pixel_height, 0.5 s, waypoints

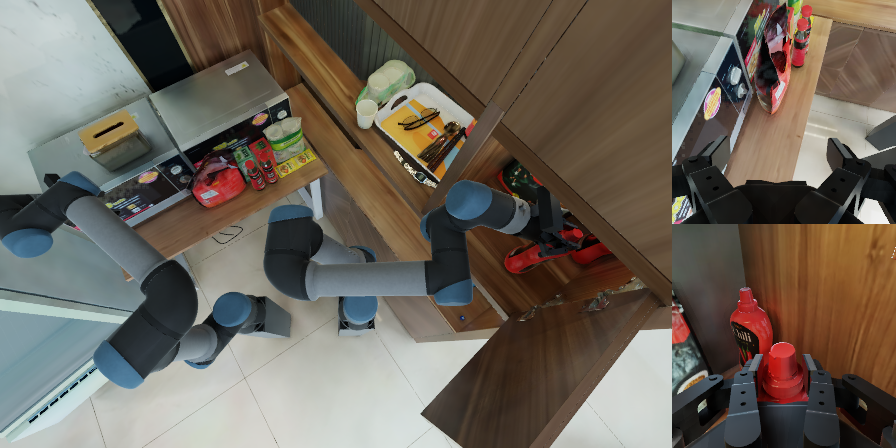R 513 650 229, 92 36 -14, -15 0 -99, 34. L -707 884 421, 41 79 46, 74 1 -67, 85. Camera 1312, 0 93 37, 100 0 0

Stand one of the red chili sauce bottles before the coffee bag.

R534248668499524499466 L110203428500500500500
